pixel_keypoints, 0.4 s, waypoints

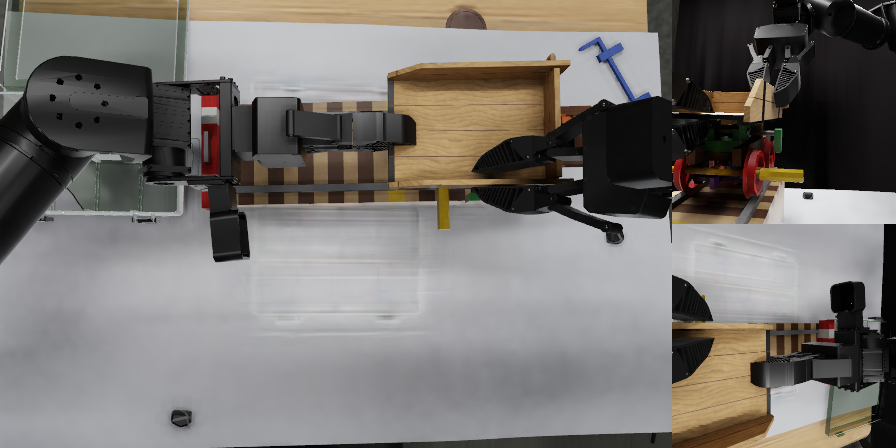R 144 -41 542, -68 4 73, 0 -100 5, 13. L 64 -89 572, 100 -2 -3, 3 5 100, 4. Camera 699, 9 -7 -99

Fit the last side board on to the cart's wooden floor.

R871399397720458416720393416 L444367500565367496567361504
